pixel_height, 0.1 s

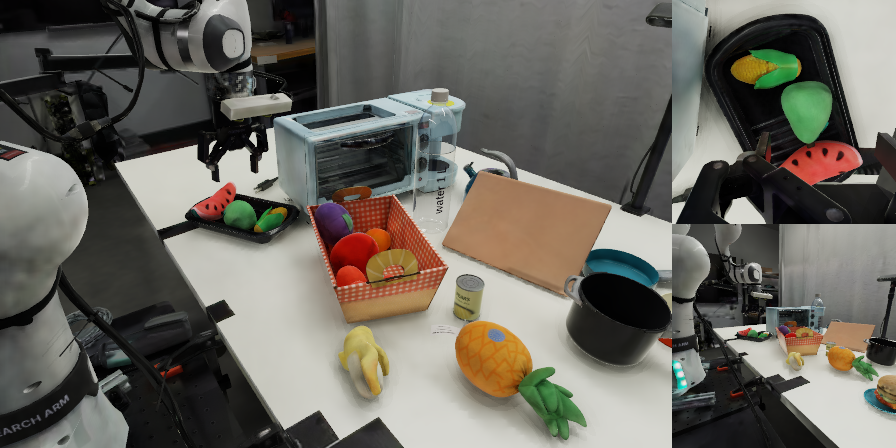R -224 372 863, -8 99 -7, -73 -10 -67, 88. Camera 497, -2 50 87, 100 4 0

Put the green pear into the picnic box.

R239189100500496500492
